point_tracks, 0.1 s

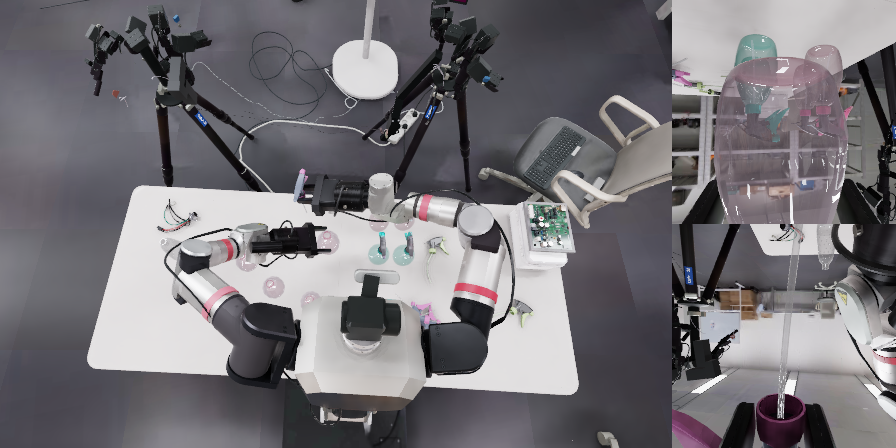R -102 -89 1040, -95 -7 30, -16 93 -32, 29. L -37 54 1228, 89 -1 46, -18 -92 34, 70. Camera 1386, 0 -32 -95
0: (340.3, 195.6, 1.005)
1: (303.1, 186.4, 1.048)
2: (299.9, 201.5, 1.033)
10: (292.9, 240.7, 1.173)
11: (323.2, 227.7, 1.243)
12: (327.7, 251.8, 1.213)

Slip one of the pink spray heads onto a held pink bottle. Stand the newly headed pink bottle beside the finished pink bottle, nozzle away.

0: (340.3, 195.5, 1.005)
1: (302.2, 190.8, 1.044)
2: (300.9, 196.9, 1.037)
10: (277.3, 229.8, 1.161)
11: (306.4, 216.4, 1.230)
12: (311.7, 228.8, 1.215)
